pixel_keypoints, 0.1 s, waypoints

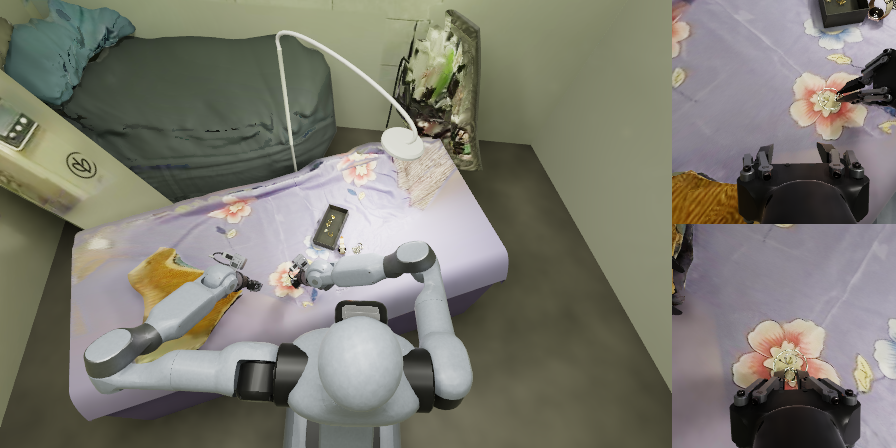R -179 231 1506, -42 19 89, 62 -65 43, 16. L -314 226 1402, 16 18 97, 89 39 -22, 61. Camera 1439, 1 -51 -86

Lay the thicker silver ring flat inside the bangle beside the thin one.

R467580502455585504459580500 L407585500429594499410579501
